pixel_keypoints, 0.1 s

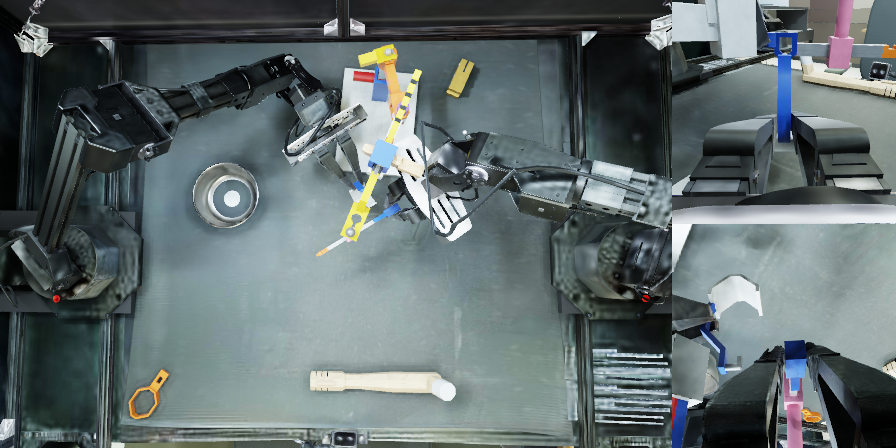R 91 -24 711, -31 22 92, 51 86 -3, 12. L 32 -70 770, 52 85 -3, -85 52 -2, 7. Camera 855, -2 -8 -100

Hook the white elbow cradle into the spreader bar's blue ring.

R598442500556469500562485500 L488361488519457485530448484
